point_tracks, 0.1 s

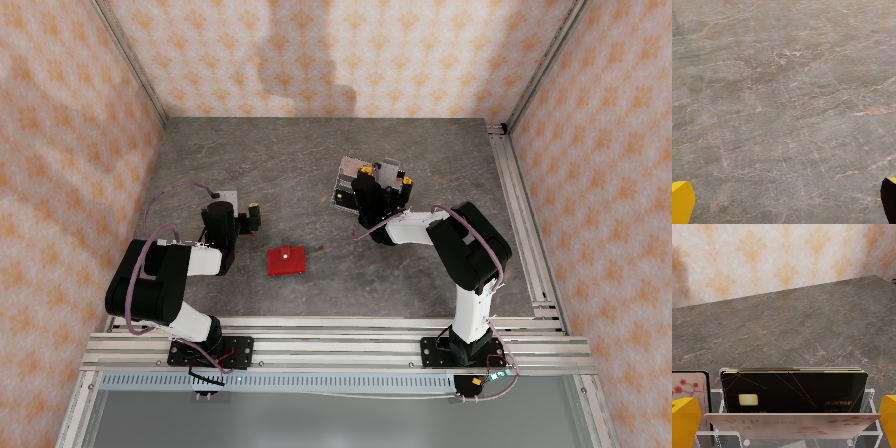R 140 -131 1010, 32 -66 68, 94 28 -17, 93. L -284 -44 1026, -8 -53 84, 100 -5 6, 93. Camera 938, 0 -49 -87
0: (376.4, 203.5, 0.929)
1: (367.4, 171.1, 1.020)
2: (406.9, 181.8, 1.001)
10: (227.2, 232.1, 0.925)
11: (254.8, 207.4, 1.030)
12: (213.8, 209.4, 1.022)

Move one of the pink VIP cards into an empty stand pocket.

0: (376.5, 203.4, 0.930)
1: (367.4, 171.4, 1.021)
2: (407.0, 181.8, 1.002)
10: (227.2, 232.1, 0.925)
11: (254.8, 207.3, 1.030)
12: (213.8, 209.4, 1.022)
